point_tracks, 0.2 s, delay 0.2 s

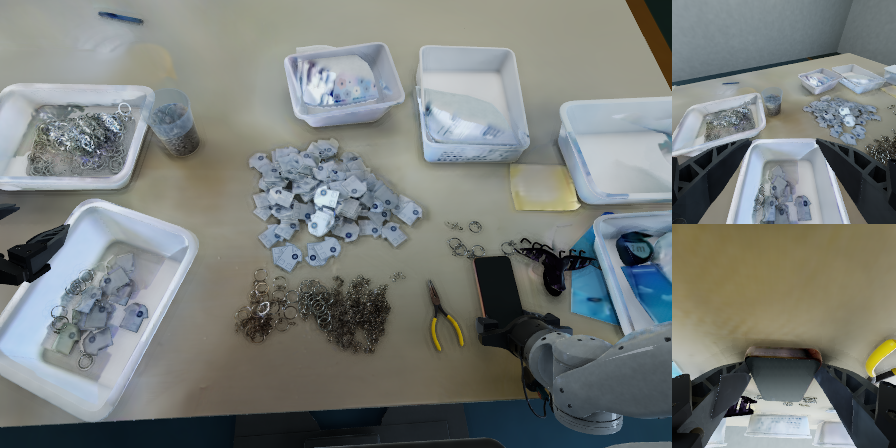R 309 168 793, -3 -11 99, -100 5 -3, 72. L -401 -4 573, 27 -46 85, 94 33 -12, 79. Camera 799, 0 -43 -90
0: (536.2, 339.8, 0.673)
1: (528.5, 313.7, 0.794)
2: (479.4, 316.6, 0.791)
10: (-59.8, 270.4, 0.472)
11: (66.6, 233.2, 0.567)
12: (3.4, 209.1, 0.579)

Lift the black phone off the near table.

0: (540.1, 330.8, 0.654)
1: (527.5, 305.6, 0.774)
2: (485.3, 308.1, 0.772)
